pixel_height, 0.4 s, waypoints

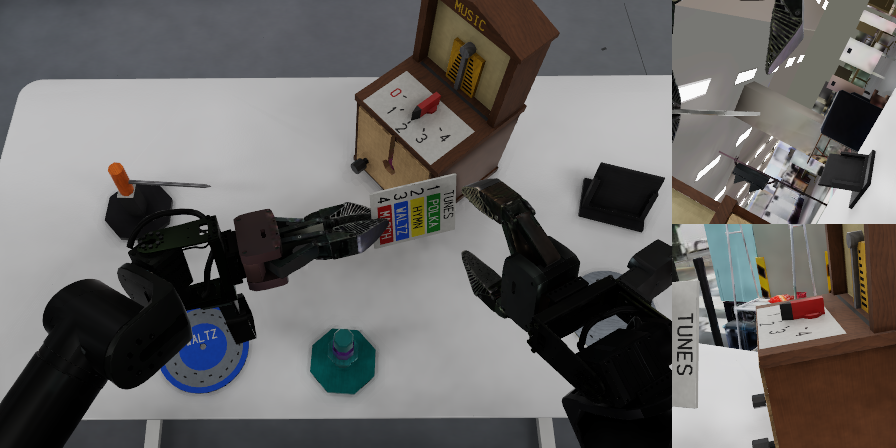R 134 634 321, -47 42 78, 11 90 -41, 94. L 45 642 317, 97 1 26, -24 42 88, 3. Camera 858, -1 90 44, 100 1 0

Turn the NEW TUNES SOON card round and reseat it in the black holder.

R444206214499501501501 L378221216500500500497
